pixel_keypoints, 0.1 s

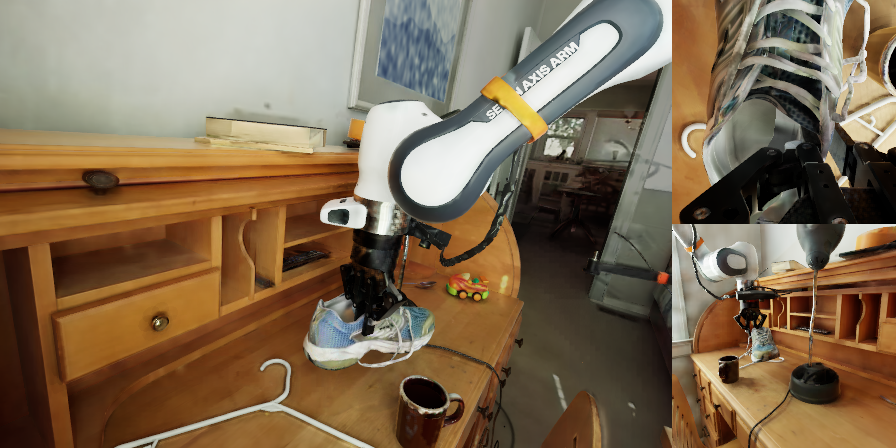R 46 165 549, -11 95 29, 57 30 -76, 13. Camera 456, 10 -96 -26

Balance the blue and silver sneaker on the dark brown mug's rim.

R560517411544626404553635420
